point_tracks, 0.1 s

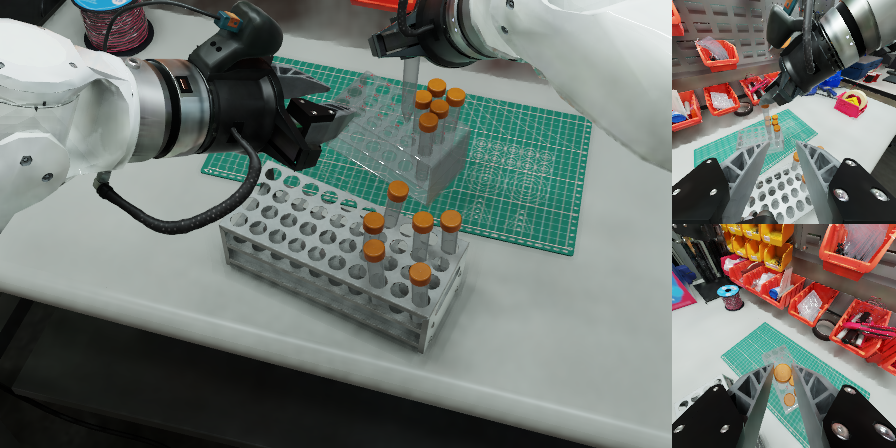R 78 -182 804, -27 -14 95, 92 -33 22, 20. L -5 -103 715, 70 -12 70, 60 63 -49, 31. Camera 765, 0 -60 -80
0: (468.6, 26.5, 0.689)
1: (397.8, 43.7, 0.799)
2: (434.3, 32.3, 0.808)
10: (220.5, 108.8, 0.630)
11: (348.5, 122.1, 0.702)
12: (313.3, 89.5, 0.727)

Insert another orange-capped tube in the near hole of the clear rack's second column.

0: (468.2, 40.8, 0.702)
1: (401.7, 55.8, 0.813)
2: (432.0, 46.3, 0.820)
10: (229.4, 109.9, 0.606)
11: (357.4, 127.6, 0.682)
12: (319.7, 92.6, 0.706)
